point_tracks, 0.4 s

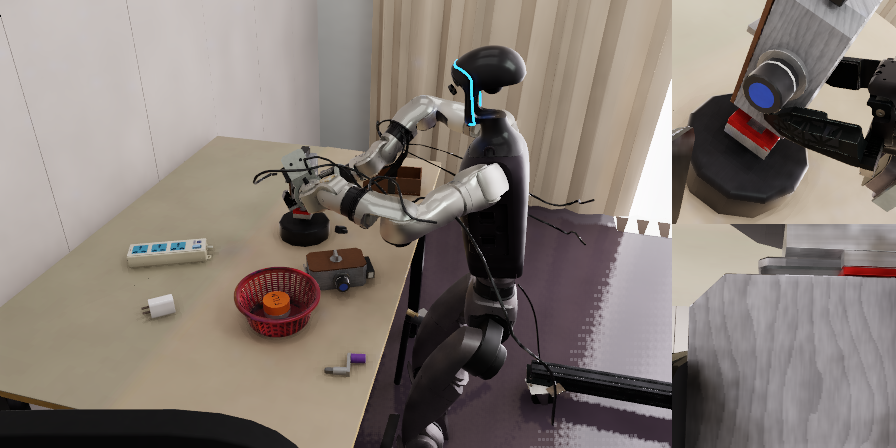R -64 -77 1396, -83 36 42, -20 52 -83, 74. L -67 -86 1242, -18 -21 96, 88 -47 6, 82. Camera 756, 0 -86 -51
0: (350.9, 173.4, 1.345)
1: (314.5, 184.1, 1.435)
2: (305.6, 202.2, 1.357)
10: (313.1, 193.6, 1.126)
11: (326.0, 174.5, 1.245)
12: (285.2, 195.9, 1.239)

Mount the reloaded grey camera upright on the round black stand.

0: (350.9, 173.8, 1.341)
1: (312.2, 188.5, 1.413)
2: (307.3, 198.7, 1.368)
10: (313.1, 193.5, 1.127)
11: (326.1, 174.4, 1.245)
12: (285.2, 195.8, 1.239)
